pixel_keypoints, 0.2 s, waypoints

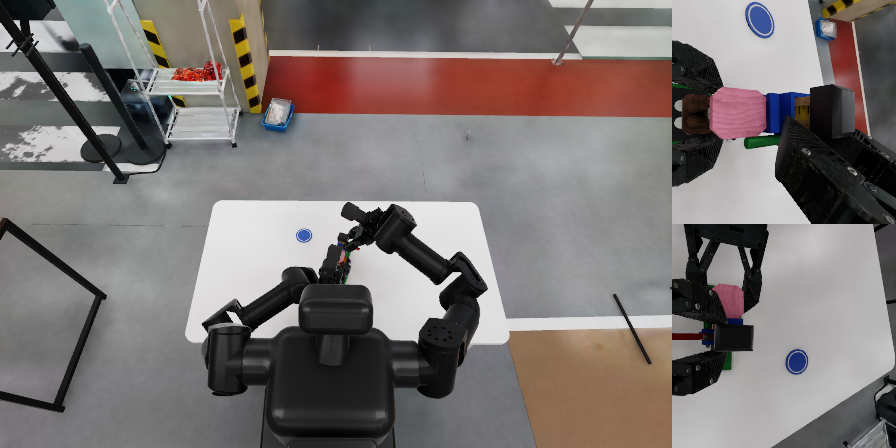R 39 69 1392, -48 31 82, 30 -82 49, 28. L 11 150 1452, 20 -22 95, 95 26 -14, 43. Camera 1384, 1 -54 -84

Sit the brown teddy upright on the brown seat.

R528514501508534503512522499 L495579482511566483492558484
